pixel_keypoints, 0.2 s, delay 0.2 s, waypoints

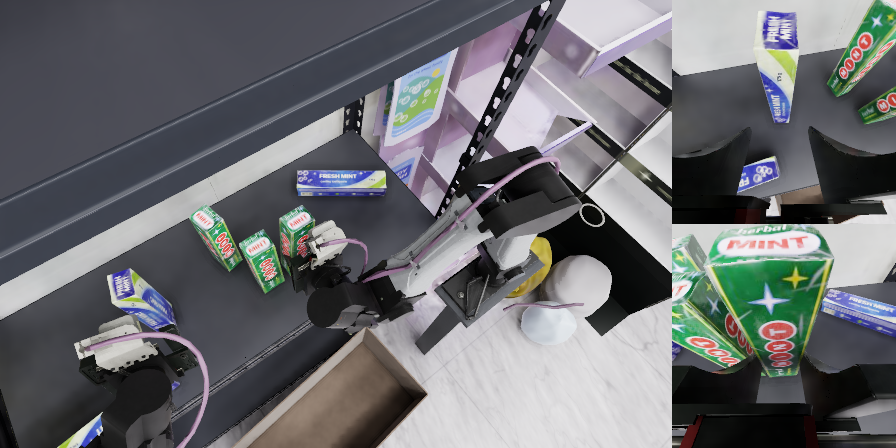R -71 53 767, -58 -65 49, 81 -45 37, 47. L -303 188 655, -39 -61 69, 91 -34 22, 77. Camera 795, 0 -47 -88

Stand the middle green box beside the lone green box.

R494609502454543512464534490 L321774500347654501284692499
